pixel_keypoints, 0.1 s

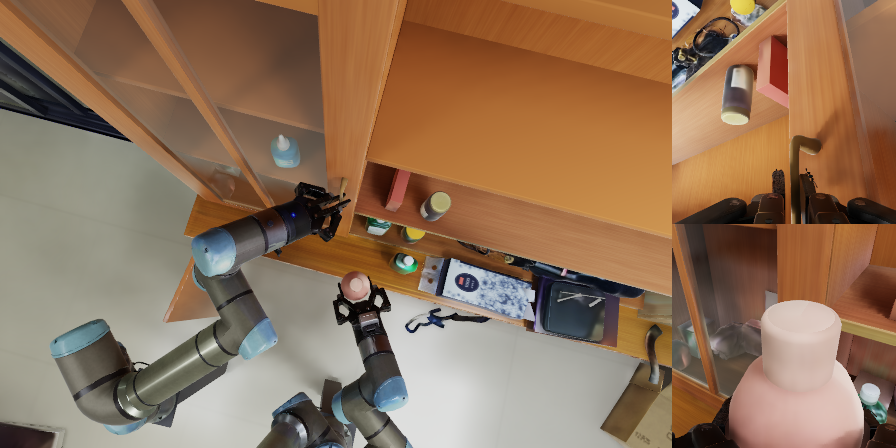R 49 158 1110, -23 -73 64, 97 -25 5, 73. L 11 -49 882, 72 -33 61, -52 -84 15, 12. Camera 1919, 0 -18 -98

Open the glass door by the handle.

R531648500508592501528585499 L461496501502460500508476501
